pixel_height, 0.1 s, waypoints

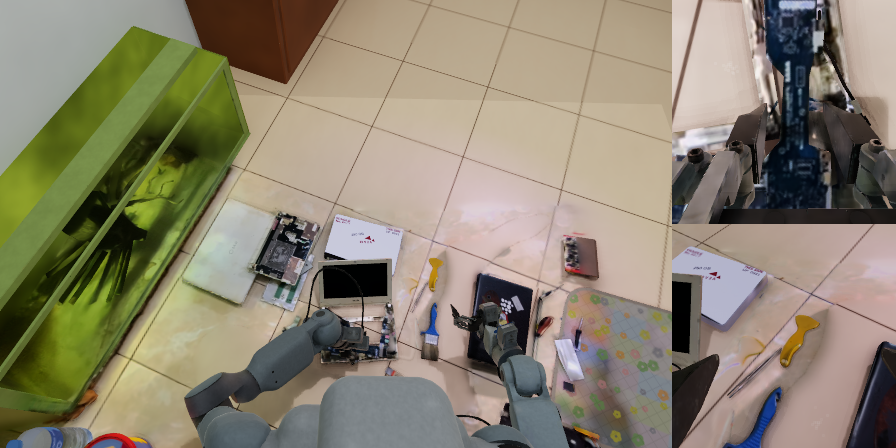R 385 1294 350, -21 58 79, 97 2 25, 101. L 59 1511 242, 34 94 -4, -11 0 -99, 37. Camera 1538, -1 91 42, 100 1 0

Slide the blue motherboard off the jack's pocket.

L356349026501499500499
